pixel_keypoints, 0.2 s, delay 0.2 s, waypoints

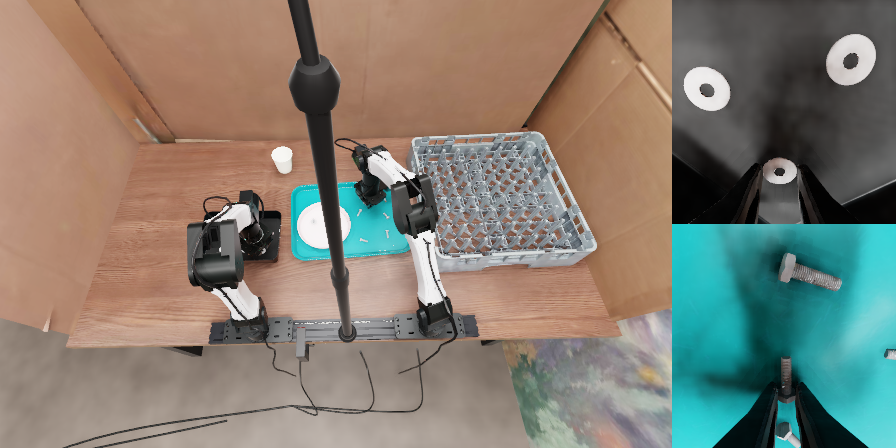R 117 -70 1147, 3 52 86, 58 69 -43, 10. L -249 85 1069, 3 47 88, 60 -71 36, 20. Camera 989, -2 -49 -87

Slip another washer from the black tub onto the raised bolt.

R534433486530461486533467490 L415508484428527484421537487
